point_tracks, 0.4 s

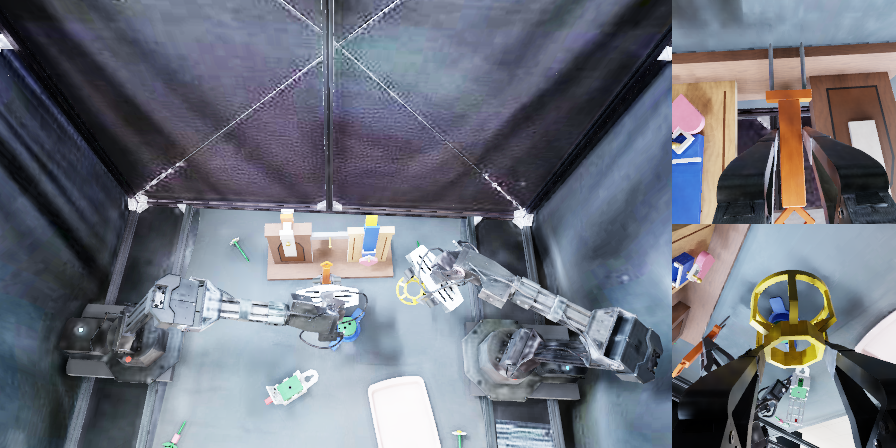R 185 154 1094, -28 35 89, 57 81 -14, 43. L -26 142 1218, -5 -28 96, -100 3 -4, 17. Camera 1267, 1 -44 -90
0: (438.9, 276.2, 0.988)
1: (406.6, 278.0, 1.099)
2: (422.4, 300.3, 1.090)
10: (327.8, 297.8, 1.103)
11: (319.2, 278.2, 1.217)
12: (333.3, 277.7, 1.219)

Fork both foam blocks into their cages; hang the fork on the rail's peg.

0: (438.7, 276.3, 0.988)
1: (411.9, 285.8, 1.097)
2: (416.9, 292.8, 1.094)
10: (330.7, 286.9, 1.108)
11: (325.7, 264.7, 1.220)
12: (333.3, 264.3, 1.220)
